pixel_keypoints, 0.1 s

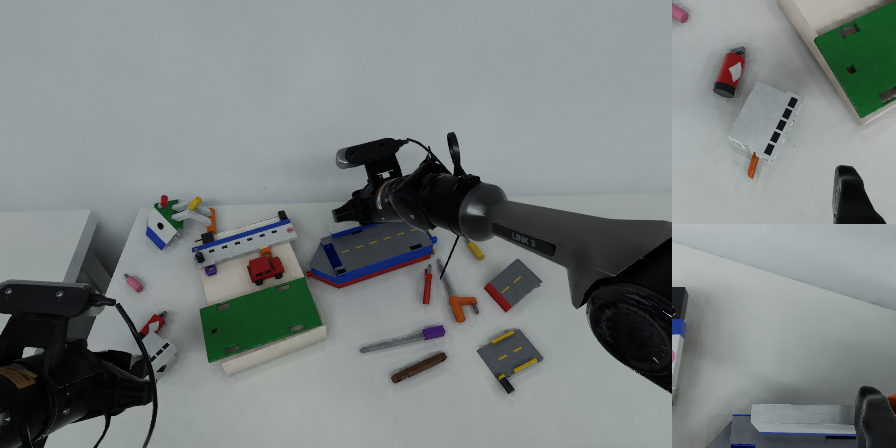R 48 -31 691, -24 2 97, 93 -28 24, 18. L -219 146 432, 10 10 99, 99 7 -11, 27. Camera 585, -3 -68 -73

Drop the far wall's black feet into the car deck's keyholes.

R555468505523477507534473501 L195766500
